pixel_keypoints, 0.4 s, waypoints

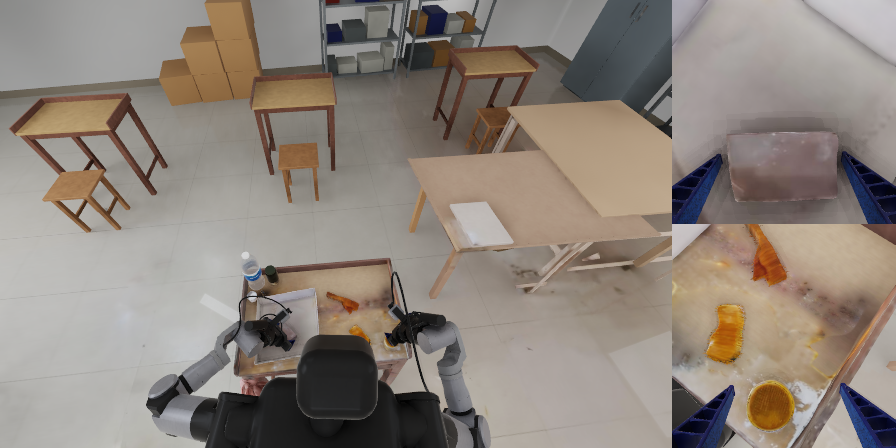R 230 403 1164, -37 15 92, 72 -57 39, 90. L -217 468 1264, 38 23 90, 71 55 -44, 103. Camera 1303, -1 -62 -78

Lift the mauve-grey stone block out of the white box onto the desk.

R579667511555684500566653507 L434666500459676500441646500
